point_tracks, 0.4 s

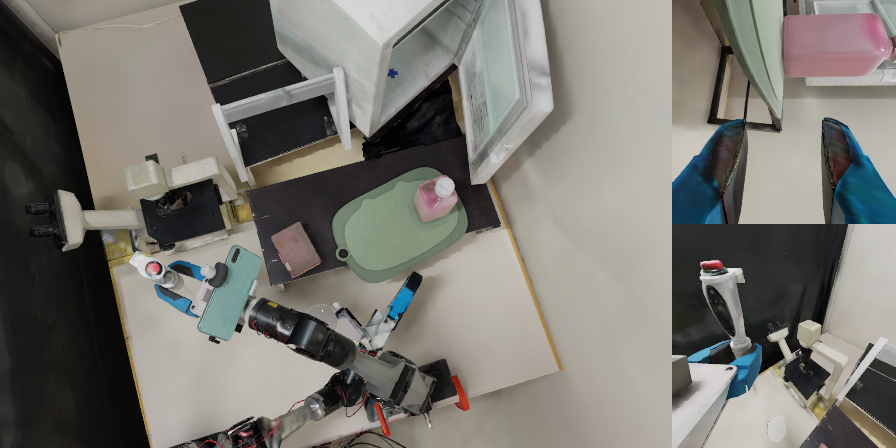R -314 103 1051, -88 -34 35, 42 -89 20, 33. L 188 136 1352, 50 -83 23, 3 -24 -97, 55. Camera 1534, 0 -20 -98
0: (220.4, 303.2, 1.009)
1: (162.5, 291.5, 1.046)
2: (176.0, 265.9, 1.056)
10: (389.9, 323.4, 1.325)
11: (416.3, 277.7, 1.316)
12: (411.1, 282.2, 1.389)

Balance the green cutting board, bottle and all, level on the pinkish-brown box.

0: (220.8, 302.8, 1.008)
1: (164.0, 288.4, 1.045)
2: (174.9, 267.9, 1.054)
10: (385.4, 303.7, 1.343)
11: (407.8, 259.3, 1.357)
12: (406.4, 260.9, 1.380)
